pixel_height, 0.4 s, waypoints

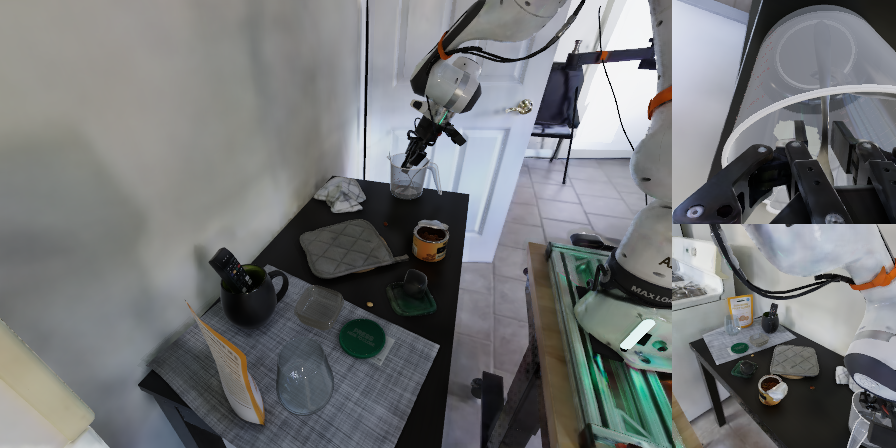R 215 438 996, -44 90 1, -2 0 -100, 21. Camera 530, -2 55 84, 100 3 0

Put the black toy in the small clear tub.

R411136198500500486540
